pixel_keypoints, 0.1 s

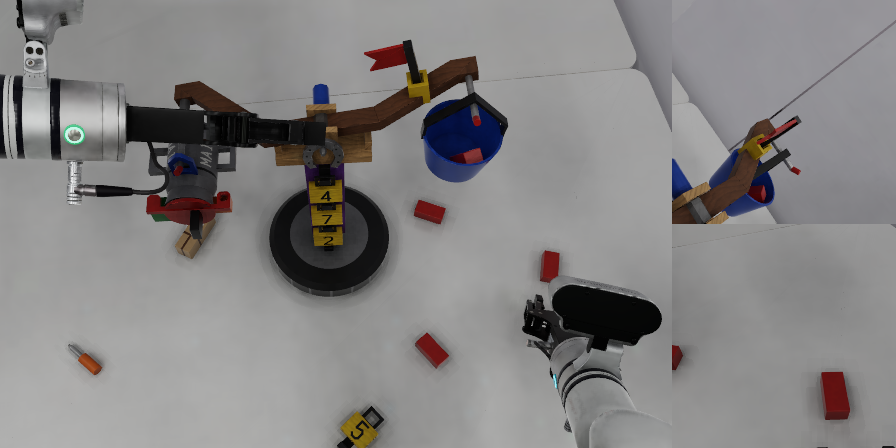R 270 105 791, 15 -27 95, 98 19 -10, 36. L -30 -74 525, 93 0 36, 35 15 -92, 29. Camera 799, 0 -46 -89

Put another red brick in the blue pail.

R735652541695586535738599535 L312352500472365504456363496
